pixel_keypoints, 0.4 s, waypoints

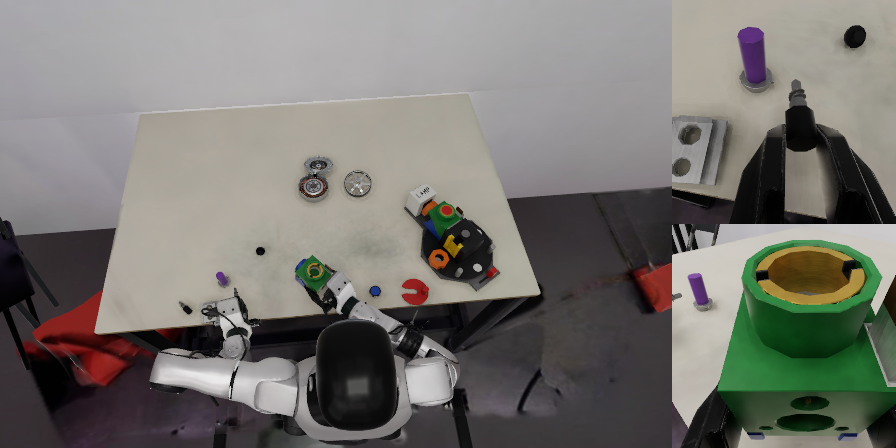R -50 142 1023, -74 -51 43, 66 -66 36, 63. L -253 204 1021, -20 -51 83, 97 -23 9, 16. Camera 1049, 0 -50 -87

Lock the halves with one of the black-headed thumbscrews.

R516630496471602494488574492 L399666482420612480412613487
